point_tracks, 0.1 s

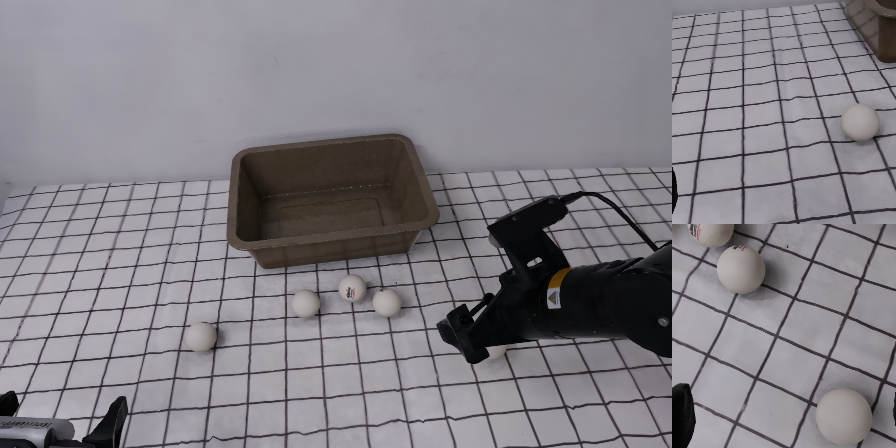R 162 98 499, -26 25 93, 87 -36 34, 87. L -258 175 423, 2 -39 92, 100 5 0, 100. Camera 551, -4 -69 -73
0: (559.2, 302.5, 0.387)
1: (443.3, 332.7, 0.481)
2: (516.0, 292.2, 0.517)
10: (-37.3, 541.5, 0.313)
11: (126.5, 412.4, 0.423)
12: (-0.3, 406.2, 0.423)

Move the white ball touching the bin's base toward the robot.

0: (517.4, 284.7, 0.408)
1: (417.4, 322.1, 0.500)
2: (483.3, 281.9, 0.537)
